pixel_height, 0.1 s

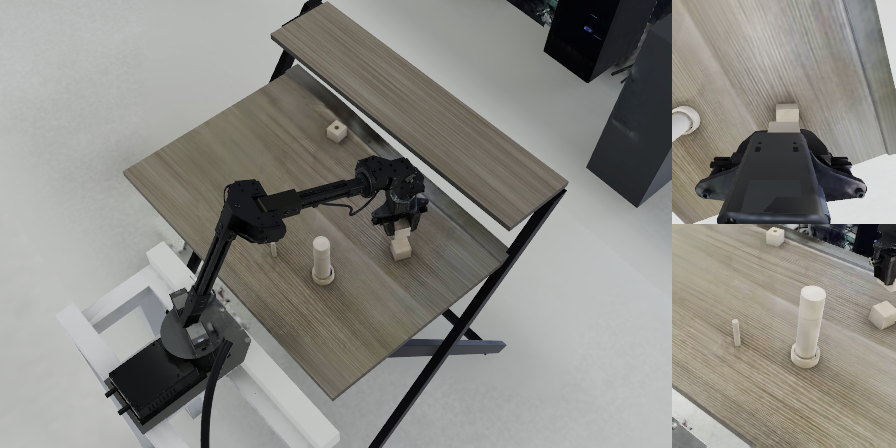R 107 1186 760, 2 100 -1, 96 -2 27, 29. Camera 1283, -1 84 54, 100 1 0

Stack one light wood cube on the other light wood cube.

R402231078501499500471
